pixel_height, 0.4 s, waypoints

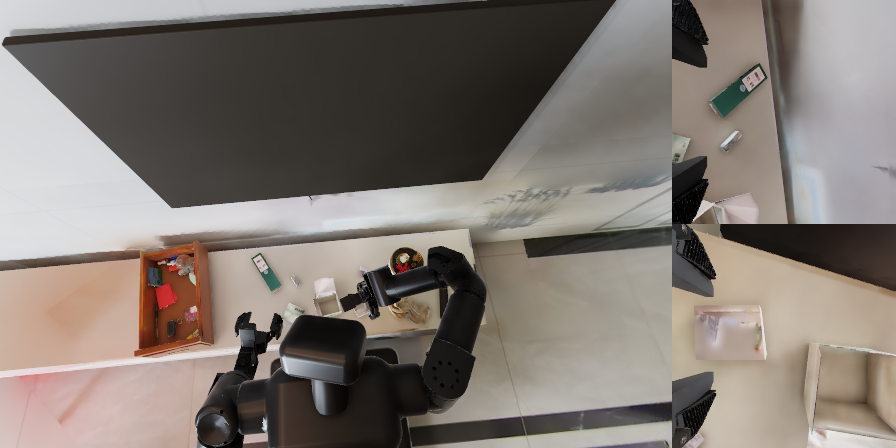R 104 1399 250, -9 99 -4, -39 0 92, 73. L -274 1226 194, 4 57 82, 100 2 -6, 82. Camera 1456, -1 92 40, 100 1 0

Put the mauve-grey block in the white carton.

R362307034
